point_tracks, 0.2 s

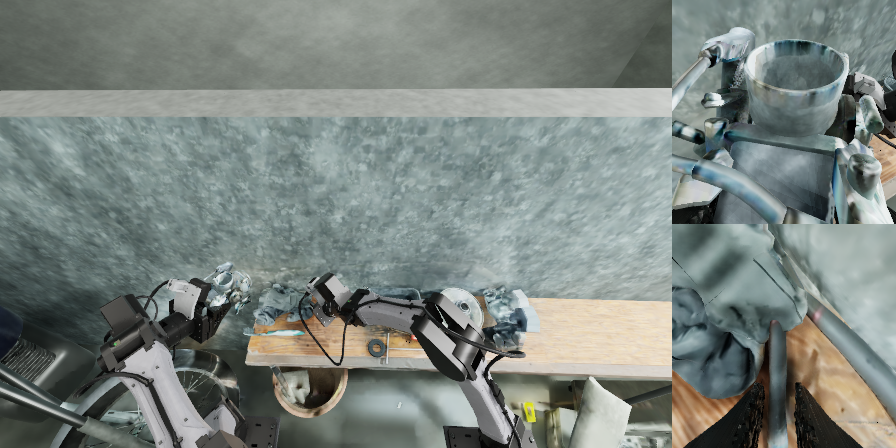R -53 270 916, -44 26 86, 66 -56 50, 20. L -284 190 681, 43 -23 88, 89 29 -36, 54. Camera 869, -2 -69 -73
0: (335.9, 307.1, 0.813)
1: (315.4, 311.9, 0.906)
2: (323.9, 303.0, 0.926)
10: (171.4, 330.5, 0.576)
11: (229.7, 309.0, 0.668)
12: (206.9, 296.9, 0.694)

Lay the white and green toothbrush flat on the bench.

0: (332.9, 306.5, 0.813)
1: (312.1, 313.1, 0.903)
2: (322.7, 302.1, 0.929)
10: (171.4, 330.5, 0.576)
11: (223.3, 305.7, 0.675)
12: (212.9, 300.1, 0.687)
